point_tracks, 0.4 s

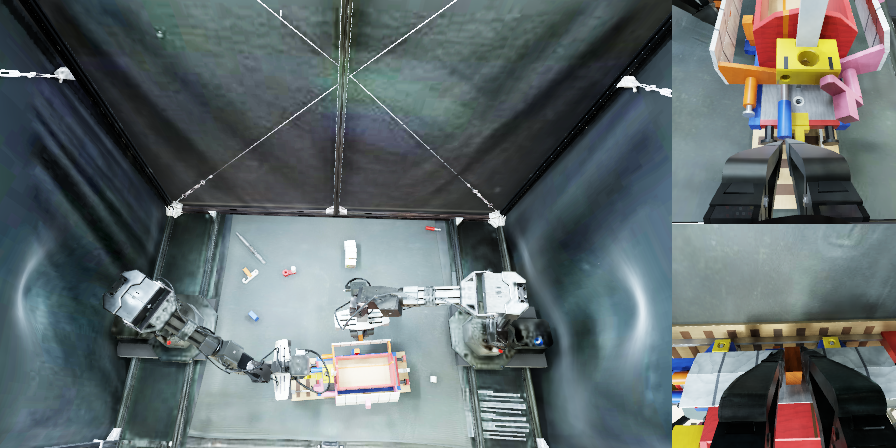R 72 334 1115, 0 65 76, 100 -6 5, 11. L -84 421 1079, 66 31 69, 7 89 -46, 0. Camera 1235, 2 -45 -89
0: (362.3, 317.7, 1.024)
1: (354.9, 336.8, 1.114)
2: (365.4, 336.0, 1.116)
10: (274.6, 368.5, 0.997)
11: (306.9, 374.1, 1.075)
12: (306.7, 366.7, 1.084)

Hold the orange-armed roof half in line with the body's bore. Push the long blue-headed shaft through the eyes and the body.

0: (362.2, 317.6, 1.024)
1: (356.7, 336.6, 1.114)
2: (363.4, 336.1, 1.115)
10: (279.3, 366.8, 1.000)
11: (311.1, 372.1, 1.079)
12: (310.8, 364.8, 1.088)
